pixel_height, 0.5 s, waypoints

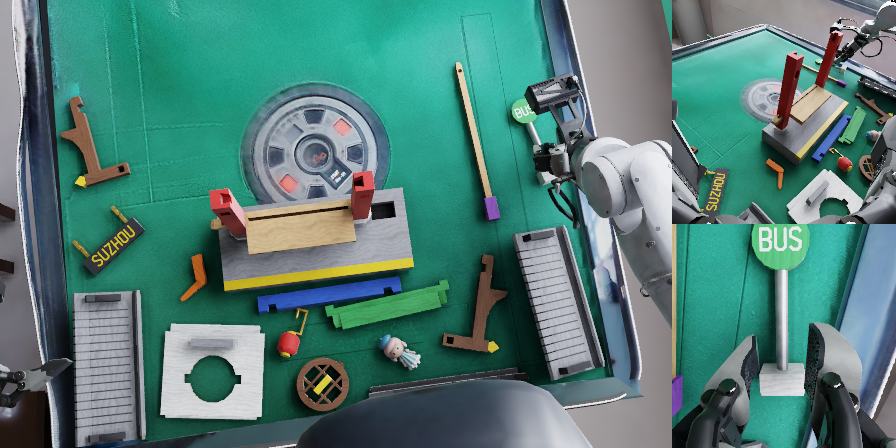R 331 1106 316, -15 89 42, 94 0 33, 33. L -332 816 42, 70 3 71, 71 -16 -69, 120. Camera 1147, 0 98 17, 100 0 0

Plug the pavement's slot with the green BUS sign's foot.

R539144012500500500499 L035314331500500500501
